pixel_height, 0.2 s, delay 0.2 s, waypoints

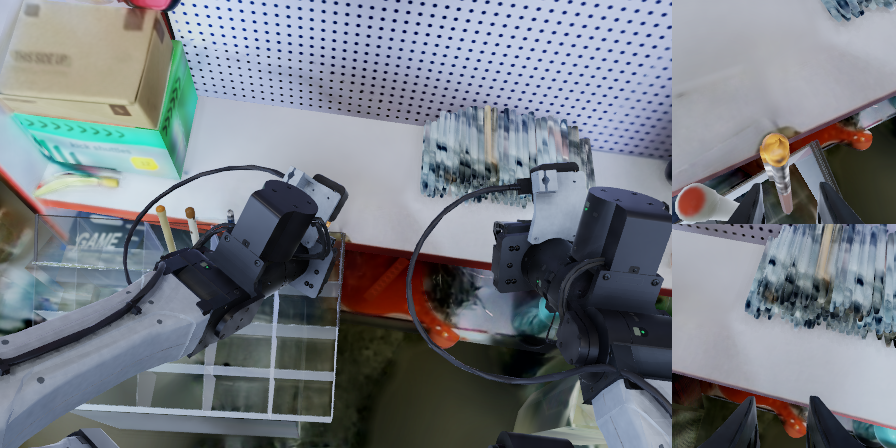R 231 538 277, -9 65 75, 99 0 12, 26. L 4 609 295, 42 69 59, 85 -7 -52, 27. Camera 701, 4 89 46, 100 -4 0

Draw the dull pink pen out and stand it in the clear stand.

R511230163500500500501 L262222188501500498501
